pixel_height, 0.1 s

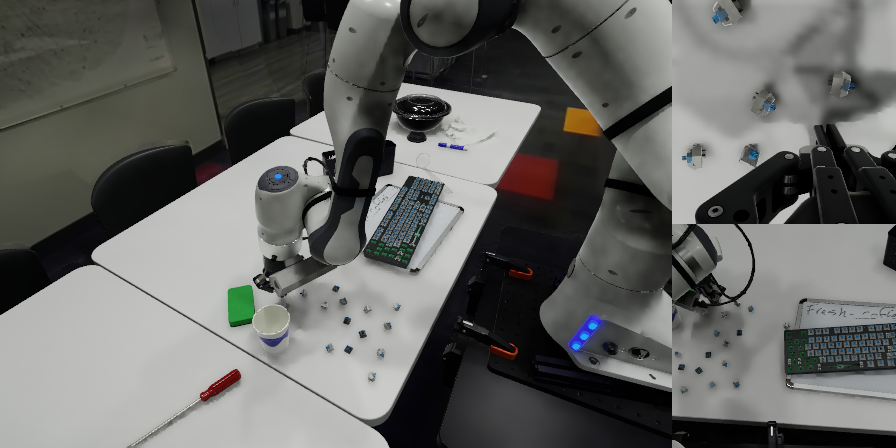R -140 664 617, -10 99 14, -82 0 -57, 6. Camera 689, -1 60 80, 100 2 0

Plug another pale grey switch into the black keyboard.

R282291025500500500494
